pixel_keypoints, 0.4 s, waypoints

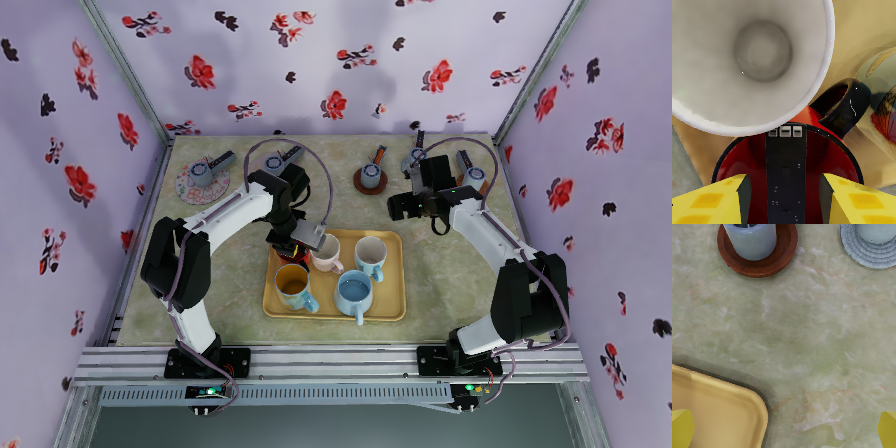R 201 -53 973, -15 -4 99, 97 -21 14, 93. L -104 52 958, 19 54 82, -36 81 -46, 36. Camera 960, 1 -51 -86

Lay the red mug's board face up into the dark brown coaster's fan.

R594469500555477499597462500 L446492512456543511463520508
